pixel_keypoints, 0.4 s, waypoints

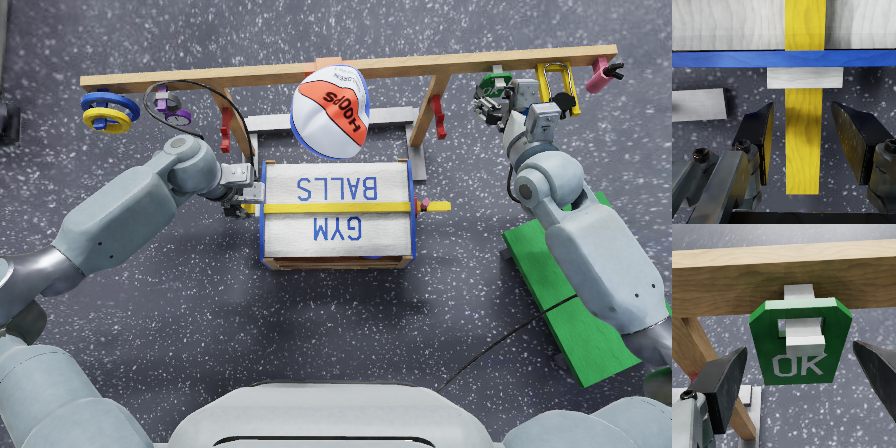R 325 -279 925, -5 -72 70, 100 -7 0, 71. L -208 -37 1084, 17 23 96, 2 97 -23, 38. Camera 1213, -1 -24 -97

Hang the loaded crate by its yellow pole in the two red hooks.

R677351493636303493683299493 L391453490411495491412456492
